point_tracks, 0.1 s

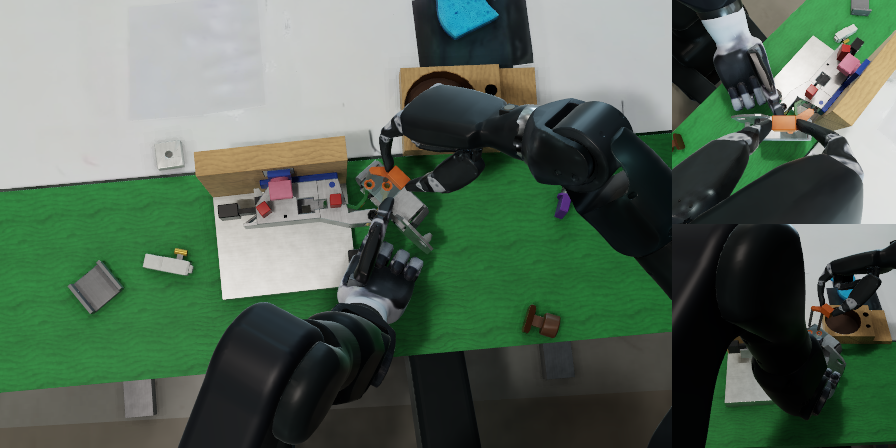R 69 -52 1023, -38 51 77, -73 -68 9, 22, tips 7 97 172, 8 138 186, -6 94 121, -25 98 124, -43 98 120. L 58 -18 1128, 24 -96 11, -2 11 99, 54, tips 5 106 165, 5 181 167, 14 113 108, 34 116 106, 51 119 104. Camera 1218, 0 -13 -99
0: (453.0, 108.2, 0.931)
1: (414.0, 189.1, 1.021)
2: (385.6, 162.9, 1.025)
3: (0.007, 0.097, 0.172)
4: (0.008, 0.138, 0.186)
5: (-0.006, 0.094, 0.121)
6: (-0.025, 0.098, 0.124)
7: (-0.043, 0.098, 0.120)
10: (360.9, 307.5, 1.115)
11: (382.8, 212.7, 1.165)
12: (387.3, 204.7, 1.092)
13: (0.005, 0.106, 0.165)
14: (0.005, 0.181, 0.167)
15: (0.014, 0.113, 0.108)
16: (0.034, 0.116, 0.106)
17: (0.051, 0.119, 0.104)

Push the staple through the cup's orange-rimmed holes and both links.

0: (449.7, 102.6, 0.934)
1: (406.2, 182.0, 1.022)
2: (392.5, 169.7, 1.025)
3: (0.007, 0.096, 0.172)
10: (361.0, 307.8, 1.115)
11: (384.3, 210.6, 1.142)
12: (385.9, 207.7, 1.115)
13: (0.004, 0.106, 0.165)
14: (0.005, 0.180, 0.167)
